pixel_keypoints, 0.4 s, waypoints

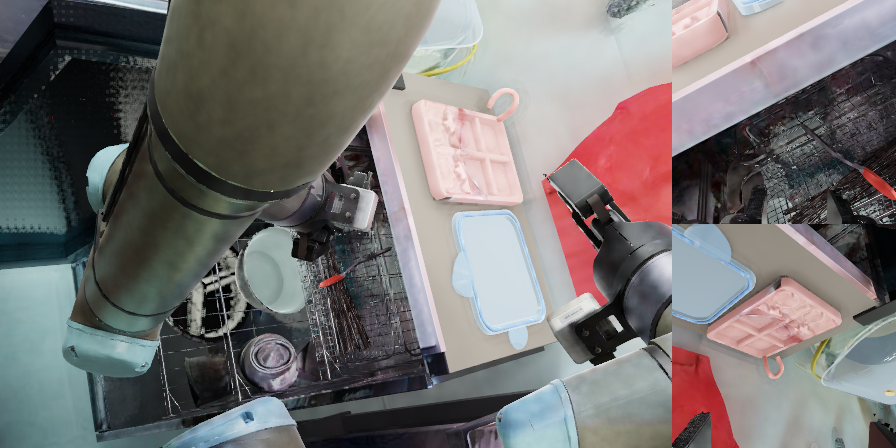R 237 -15 656, -6 -40 92, -62 -70 -35, 88. L 2 -14 871, 29 13 95, -25 97 -5, 37. Camera 1222, 67 -29 -68

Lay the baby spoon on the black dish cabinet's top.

L451558578488597563480542571
